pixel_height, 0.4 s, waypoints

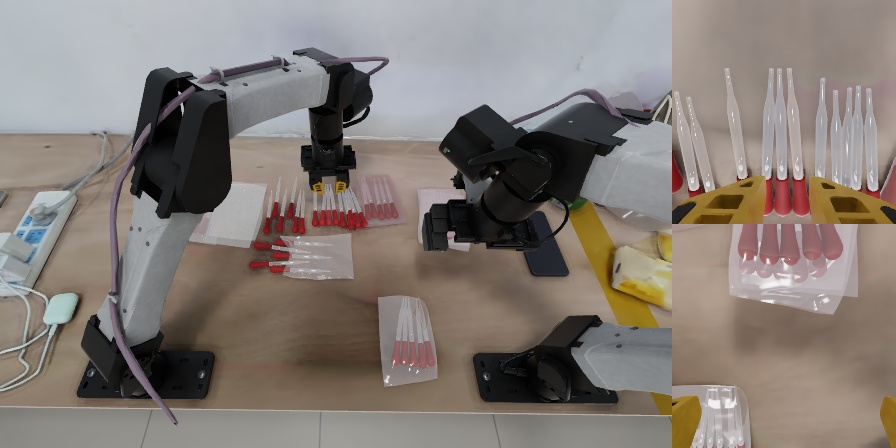R 202 447 258, 1 99 17, 100 -1 -1, 93. L -22 514 431, 0 100 -7, 100 0 5, 21. Camera 562, -1 83 55, 100 2 0

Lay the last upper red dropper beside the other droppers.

R467243115500500500501 L344192049495497498501
